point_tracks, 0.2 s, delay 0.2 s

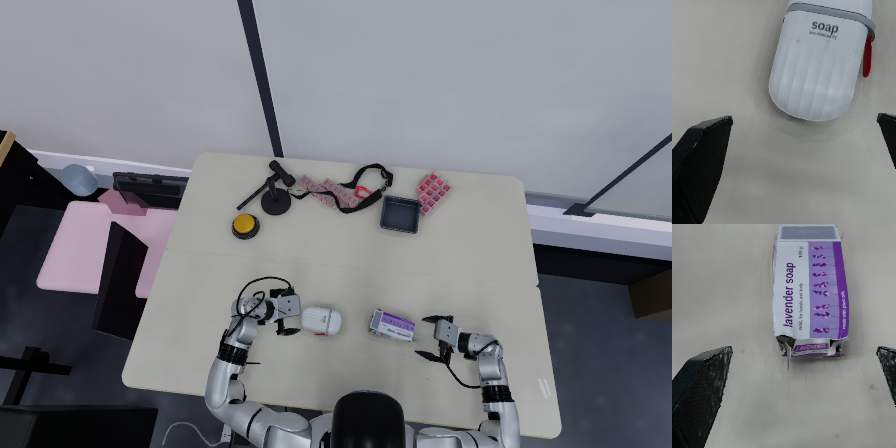R 228 295 1029, -79 3 61, 30 -85 43, 82. L -105 238 1040, 62 25 75, 8 93 -37, 82. Camera 1116, 0 -42 -91
0: (467.9, 343.1, 0.956)
1: (418.5, 355.2, 1.007)
2: (426.5, 317.5, 1.051)
10: (262.3, 309.6, 0.950)
11: (297.3, 333.0, 1.021)
12: (295.6, 294.3, 1.059)

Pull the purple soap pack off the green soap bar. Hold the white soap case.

0: (468.4, 342.7, 0.953)
1: (418.7, 354.1, 1.006)
2: (427.1, 316.4, 1.049)
10: (271.4, 304.8, 0.947)
11: (299.6, 334.0, 1.017)
12: (303.4, 295.4, 1.058)
